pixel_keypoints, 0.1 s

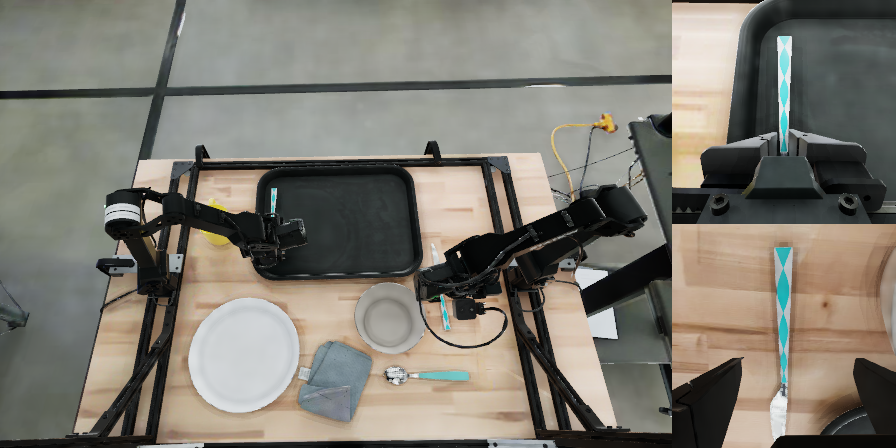R 262 163 950, 2 43 90, -100 7 -2, 58. L -174 -5 1110, -1 -27 96, 100 -3 0, 7. Camera 1024, -1 -44 -90

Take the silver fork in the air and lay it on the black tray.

R626580500630602500594607500 L431520510441499509434500509
